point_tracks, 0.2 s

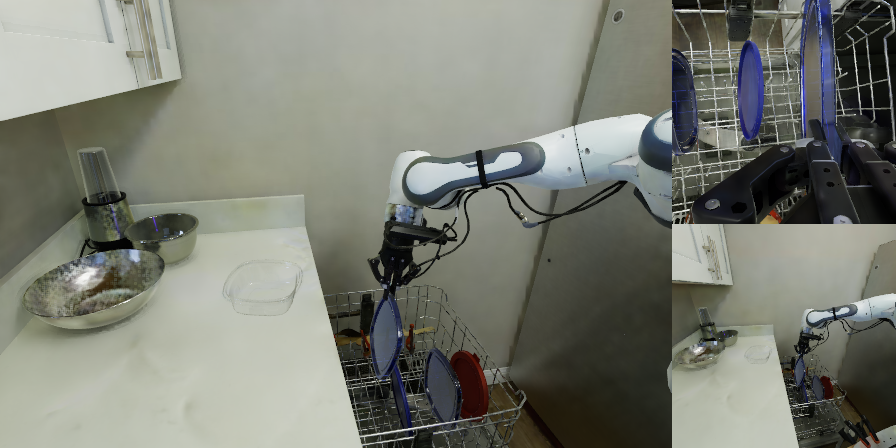R 128 172 879, -17 99 4, -97 -16 -18, 11. Camera 517, 0 -91 -42
0: (397.4, 246.1, 0.874)
1: (394.9, 295.5, 0.881)
2: (382.8, 293.9, 0.876)

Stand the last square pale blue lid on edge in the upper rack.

0: (384.8, 260.4, 0.901)
1: (386.8, 308.3, 0.904)
2: (379.0, 308.4, 0.901)
